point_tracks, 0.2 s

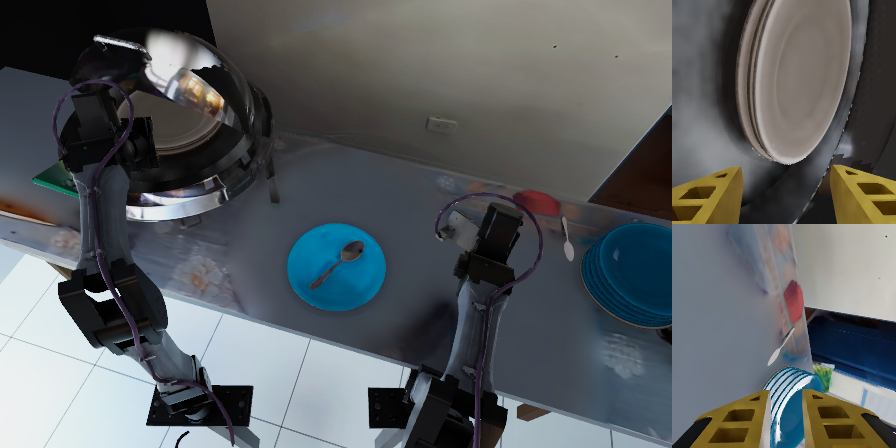R 335 28 852, 46 -22 86, 35 -85 -40, 14. L -393 -176 857, -5 -32 95, -3 -95 -32, 45. Camera 941, 2 -56 -83
0: (488.3, 253.4, 0.748)
1: (492.0, 244.1, 0.858)
2: (500.1, 230.8, 0.845)
10: (124.2, 148.7, 0.743)
11: (146.7, 124.7, 0.846)
12: (152.1, 155.9, 0.867)

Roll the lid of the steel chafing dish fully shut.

0: (488.2, 253.5, 0.748)
1: (492.0, 244.1, 0.858)
2: (499.9, 231.0, 0.845)
10: (102.8, 147.7, 0.674)
11: (125.0, 113.3, 0.765)
12: (132.9, 143.8, 0.793)
